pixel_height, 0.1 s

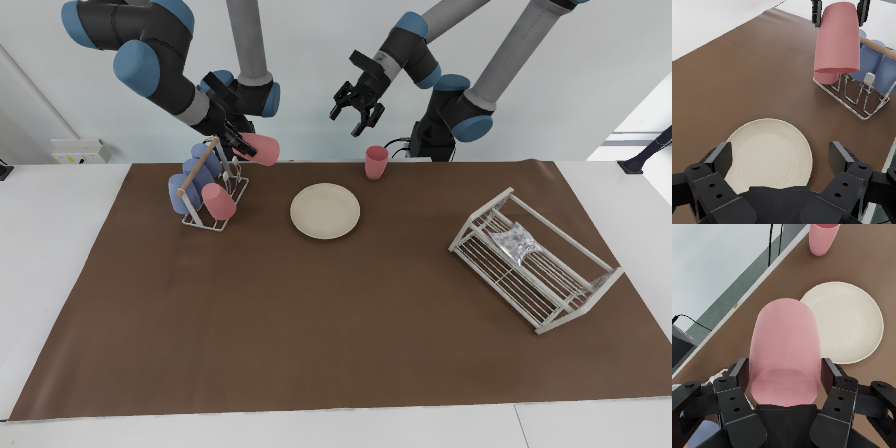R -222 519 599, 39 86 33, 63 1 -77, 62. L 31 516 677, -58 66 -48, -63 0 77, 85. Camera 801, 2 82 57, 100 -2 0

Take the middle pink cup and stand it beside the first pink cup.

R264147292533501460460 L330119325480499525501
